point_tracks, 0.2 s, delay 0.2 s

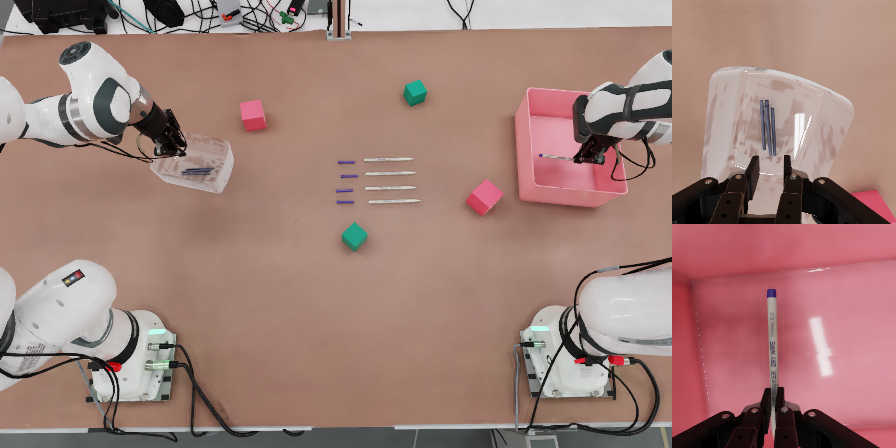R 665 -179 1095, -1 39 92, 17 -91 38, 9. L -416 -203 1077, 21 35 91, -3 -93 36, 27. Camera 1040, -1 -36 -93
0: (607.3, 132.0, 0.985)
1: (579.9, 162.9, 1.090)
2: (579.2, 153.9, 1.101)
10: (153.2, 122.9, 0.968)
11: (182.4, 141.1, 1.086)
12: (180.4, 156.2, 1.069)

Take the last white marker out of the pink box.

0: (595.6, 107.9, 0.913)
1: (567.9, 141.4, 1.021)
2: (567.3, 134.8, 1.028)
10: (169.6, 120.6, 0.970)
11: (197.0, 139.1, 1.088)
12: (195.3, 153.9, 1.071)
